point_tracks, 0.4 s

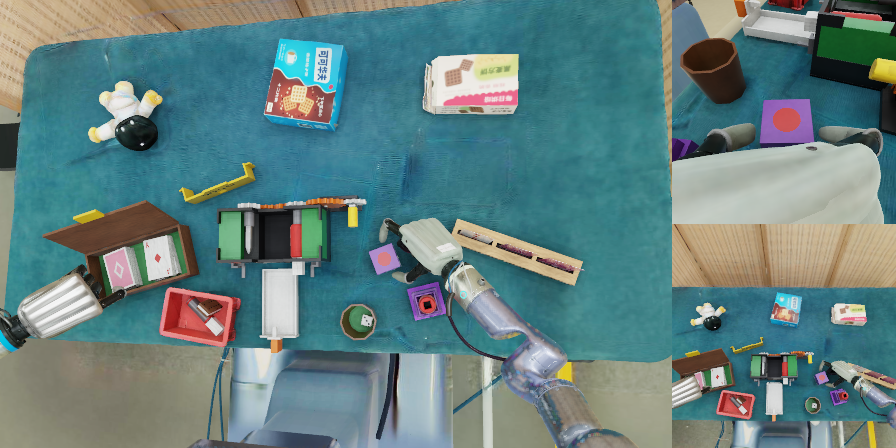R 107 64 853, -63 38 67, -34 -92 20, 61, tips -8 91 125, -19 147 141, -25 92 89, -46 87 89, -60 89 72. L -429 130 824, 21 20 96, 93 -35 -13, 40, tips 26 93 116, 48 135 134, 43 85 81, 56 87 66, 71 88 55. Camera 906, -19 -10 -98
0: (442.4, 234.7, 0.772)
1: (400.1, 278.0, 0.845)
2: (384.5, 237.9, 0.862)
3: (-0.008, 0.091, 0.125)
4: (-0.019, 0.147, 0.141)
5: (-0.025, 0.092, 0.089)
6: (-0.046, 0.087, 0.089)
7: (-0.060, 0.089, 0.072)
10: (47.8, 291.7, 0.709)
11: (115.7, 289.7, 0.820)
12: (87.6, 300.4, 0.828)
13: (0.026, 0.093, 0.116)
14: (0.048, 0.135, 0.134)
15: (0.043, 0.085, 0.081)
16: (0.056, 0.087, 0.066)
17: (0.071, 0.088, 0.055)

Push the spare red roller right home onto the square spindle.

0: (452.7, 238.6, 0.695)
1: (402.1, 280.0, 0.770)
2: (389.0, 243.6, 0.782)
3: (-0.007, 0.092, 0.123)
4: (-0.019, 0.142, 0.141)
10: (47.7, 291.7, 0.709)
11: (117.0, 289.2, 0.820)
12: (86.3, 300.9, 0.828)
13: (0.026, 0.093, 0.115)
